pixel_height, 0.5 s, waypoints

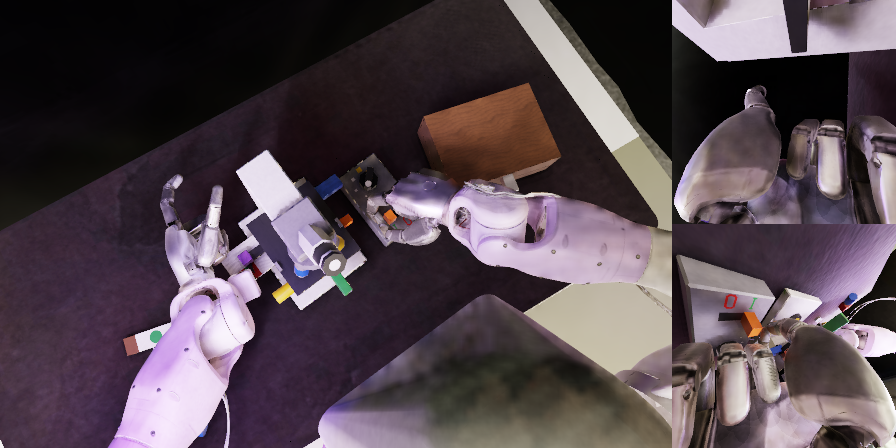R 72 892 183, -45 87 -22, 36 -5 -93, 0, tips -48 -92 188, -44 -94 188, -28 -76 100, -9 -79 93, 9 -87 83. L -205 817 224, 39 -6 92, -71 62 35, 95, tips -66 44 197, -67 156 197, -23 75 103, -3 77 97, 16 85 87. Camera 952, 0 98 20, 100 0 0

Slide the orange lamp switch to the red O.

R381223054500500501500t500500500i500500500
